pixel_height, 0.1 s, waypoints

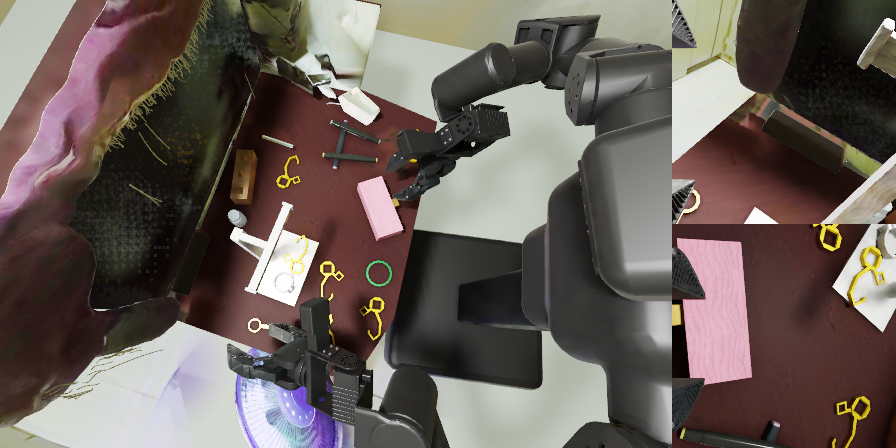R 134 739 303, -47 88 -8, -23 -3 97, 61. L -173 696 -42, -80 54 28, 61 71 35, 95. Camera 859, 0 97 26, 100 0 0

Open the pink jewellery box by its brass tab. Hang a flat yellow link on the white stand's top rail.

R405191087501491482480 L262332163466525502492
